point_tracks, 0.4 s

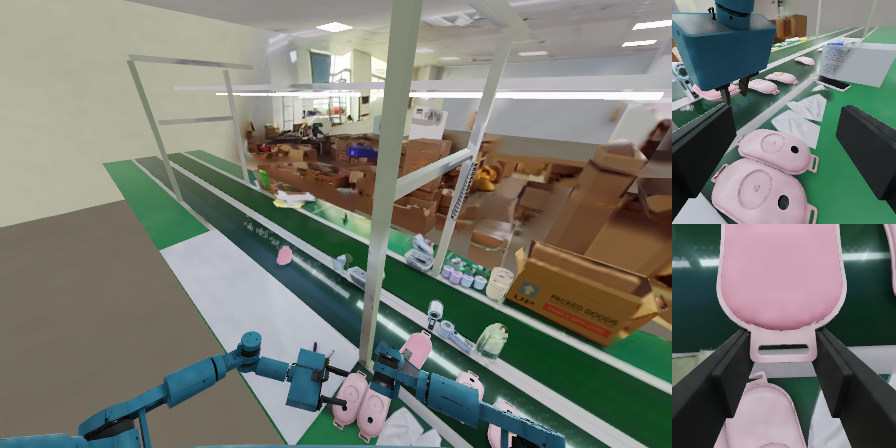R 237 513 812, 33 60 73, 70 36 -61, 38. L 21 490 684, 96 27 2, -13 54 -83, 68. Base. Camera 949, 1 -87 -50
0: (398.4, 363.2, 0.724)
1: (395.7, 362.3, 0.830)
2: (410.1, 374.5, 0.794)
10: (304.4, 377.3, 0.681)
11: (341.4, 405.2, 0.647)
12: (344.6, 371.7, 0.721)
base: (0.000, 0.000, 0.000)

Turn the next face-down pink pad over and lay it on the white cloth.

0: (398.3, 363.3, 0.724)
1: (400.3, 366.2, 0.818)
2: (405.2, 370.4, 0.806)
10: (304.4, 377.2, 0.681)
11: (341.5, 405.0, 0.648)
12: (344.6, 371.7, 0.720)
base: (-0.010, -0.012, -0.018)
